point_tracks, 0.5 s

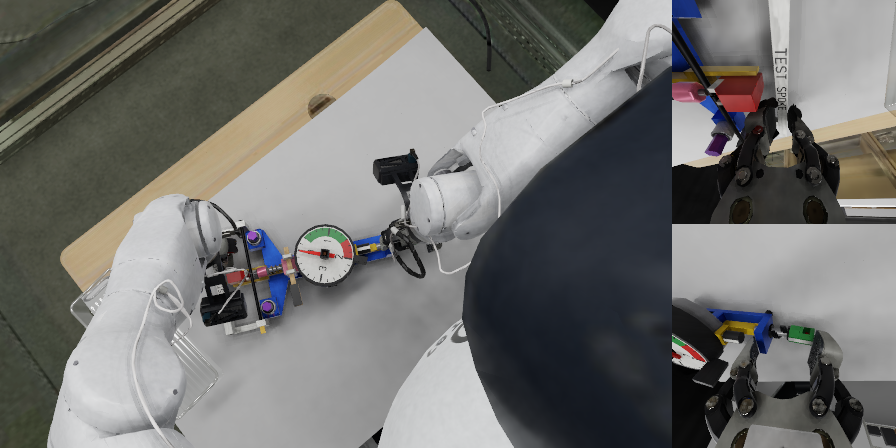R 116 28 1050, -17 22 96, 96 -19 21, 72. L -209 55 1062, 0 18 98, -97 22 -4, 13. Camera 1082, 0 -18 -98
0: (426.0, 225.0, 0.935)
1: (378.4, 245.8, 1.040)
2: (429.2, 235.2, 1.060)
10: (199.2, 245.9, 0.944)
11: (205.2, 258.2, 1.061)
12: (223.9, 253.9, 1.062)

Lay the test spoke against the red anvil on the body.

0: (426.0, 225.1, 0.934)
1: (380.7, 245.3, 1.041)
2: (427.0, 235.7, 1.059)
10: (199.2, 246.0, 0.944)
11: (200.9, 259.4, 1.061)
12: (228.2, 253.3, 1.062)
